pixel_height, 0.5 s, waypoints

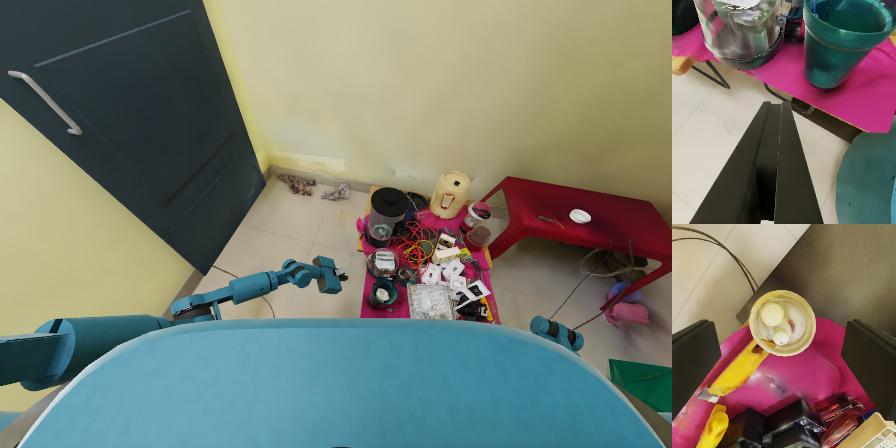R 678 1016 118, 1 100 -1, -88 0 -47, 72. L 34 918 394, 64 74 19, 27 1 -96, 0. Base. Camera 1095, 0 80 60, 100 0 0

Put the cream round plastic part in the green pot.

R502356031500501500500 L344278176500500500500 B500500500
